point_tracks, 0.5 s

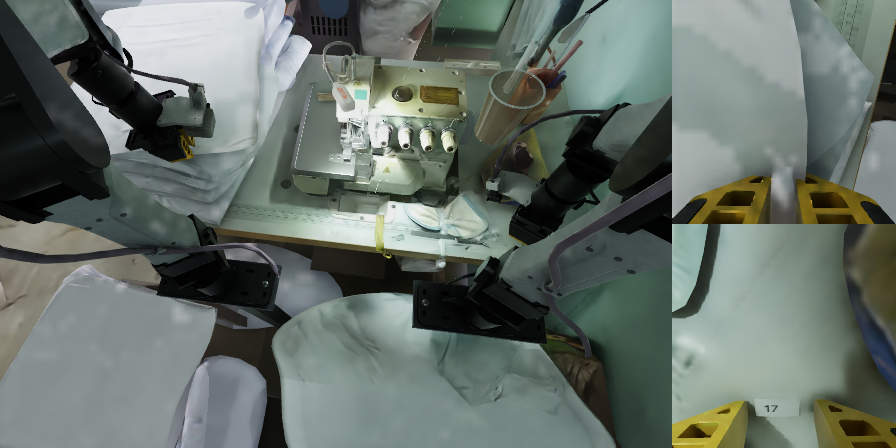R 364 4 608, 6 44 90, 62 -72 32, 33. L -269 -133 568, 29 40 87, 2 91 -42, 8. Camera 581, -4 -41 -91
0: (559.6, 193.2, 0.500)
1: (517.6, 235.9, 0.599)
2: (529.3, 216.2, 0.616)
10: (130.9, 101.8, 0.464)
11: (186.3, 157.0, 0.562)
12: (189.1, 144.4, 0.574)

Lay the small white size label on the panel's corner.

0: (559.7, 193.0, 0.500)
1: (518.8, 233.9, 0.601)
2: (528.5, 217.5, 0.615)
10: (130.9, 101.8, 0.464)
11: (186.7, 155.1, 0.564)
12: (188.7, 146.2, 0.572)
